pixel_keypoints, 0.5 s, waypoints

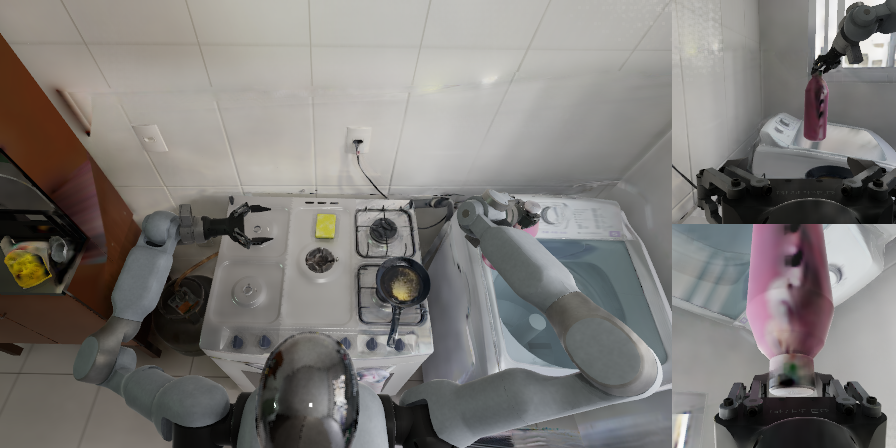R 531 -38 1007, 72 -9 69, -54 -70 47, 45. L -183 -2 1060, 98 -7 18, 16 82 -55, 102. Camera 1190, 2 -56 -83

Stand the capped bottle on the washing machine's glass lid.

R720527475744539471739529452 L394503500438527498436472502
